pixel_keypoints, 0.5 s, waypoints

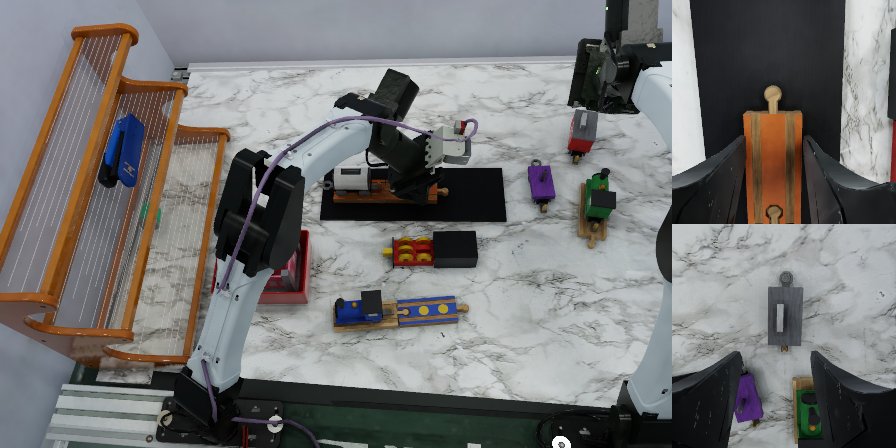R 432 -201 899, 25 -18 95, 96 17 -22, 57. L 164 -66 991, 72 40 56, -10 87 -49, 44. Camera 865, -12 -50 -86

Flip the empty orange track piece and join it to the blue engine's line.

R805262331725240330785220347 L543374449589430463589416442
